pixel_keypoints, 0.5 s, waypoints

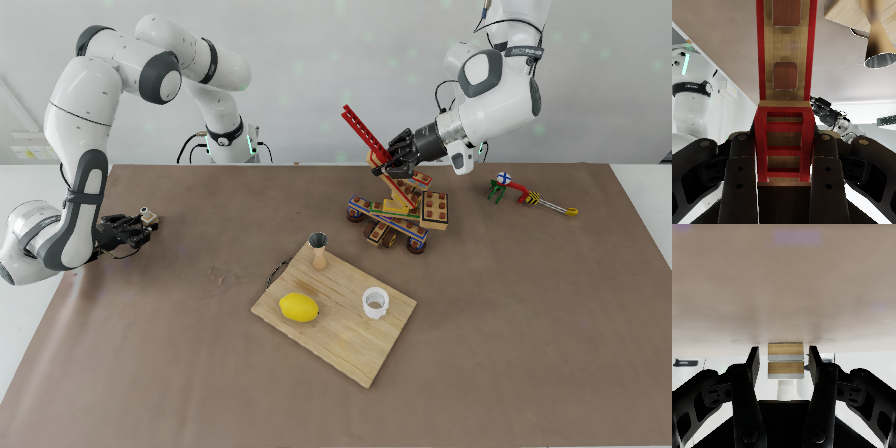R -525 -4 1091, 48 -30 83, -83 -46 31, 49. L 97 -134 900, -77 28 57, -15 80 -58, 32. Camera 897, 1 -59 -81

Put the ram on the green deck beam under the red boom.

R274513498318497504311490493 L588384501542419511542409490
